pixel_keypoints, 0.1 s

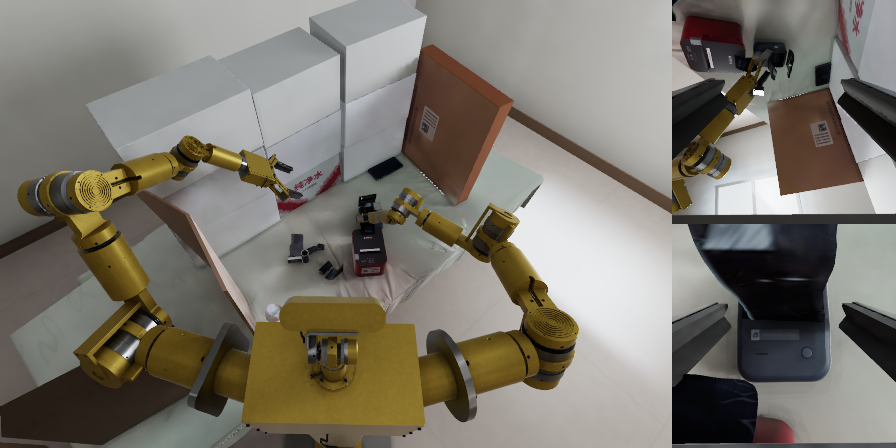R 150 -35 1475, -11 -4 99, 98 -17 10, 89. L -129 -132 1150, 58 14 80, -34 -86 39, 90. Camera 1255, -1 -56 -83

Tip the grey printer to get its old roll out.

R542489503521492503549484504 L434426500456418502466463498
